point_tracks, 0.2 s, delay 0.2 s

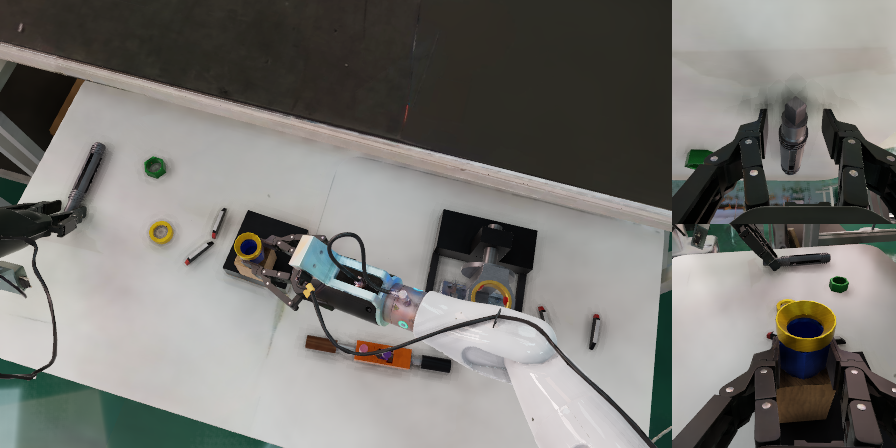R -126 46 847, -85 -25 47, 42 -85 30, 35. L -490 -27 986, 15 -23 96, -97 -23 9, 44. Camera 931, 0 -35 -94
0: (319.2, 276.1, 0.791)
1: (247.6, 268.6, 0.839)
2: (263.9, 238.3, 0.855)
10: (22.8, 224.9, 0.871)
11: (53.0, 205.5, 0.990)
12: (85.4, 213.4, 0.983)

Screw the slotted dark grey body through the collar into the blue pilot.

0: (319.2, 276.1, 0.791)
1: (252.8, 258.9, 0.844)
2: (258.7, 247.8, 0.850)
10: (23.0, 225.0, 0.871)
11: (64.3, 208.3, 0.988)
12: (74.4, 210.8, 0.986)
